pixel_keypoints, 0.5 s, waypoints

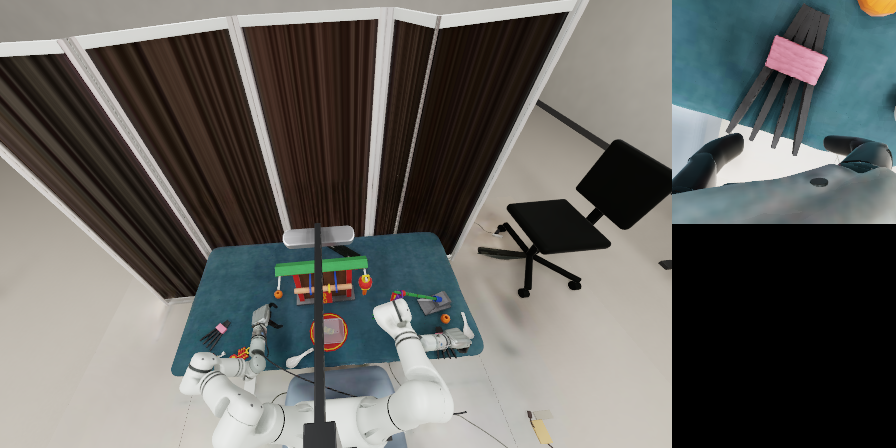R 496 525 1127, 3 69 72, 92 -31 25, 64, tips 0 90 125, -9 142 139, -14 82 80, -29 82 69, -48 84 66. L -274 438 1233, 66 27 70, -40 -66 64, 90, tips -1 72 131, 10 153 139, 14 82 76, 29 81 63, 47 85 58. Camera 1255, -4 -69 -73

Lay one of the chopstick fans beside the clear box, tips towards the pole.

R623665502604688500623673503t500501499i500500500 L423595573438590574443621570t500500500i500499500m500500500
